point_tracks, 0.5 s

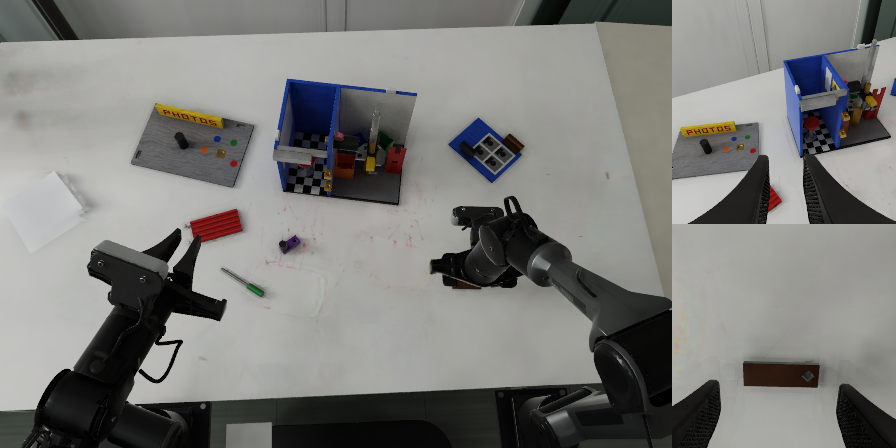R 234 95 944, 0 35 93, 100 3 -1, 68. L -189 25 679, 26 -69 67, 94 33 -3, 19. Camera 957, 1 -35 -94
0: (489.4, 258.1, 0.832)
1: (445.5, 277.9, 0.945)
2: (496.4, 279.2, 0.944)
10: (135.5, 322.4, 0.598)
11: (199.3, 249.1, 0.678)
12: (170.1, 238.9, 0.679)

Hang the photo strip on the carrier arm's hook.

0: (487.3, 263.3, 0.850)
1: (443.7, 281.5, 0.963)
2: (494.4, 282.7, 0.963)
10: (135.6, 322.5, 0.598)
11: (198.9, 248.9, 0.678)
12: (170.5, 238.9, 0.679)
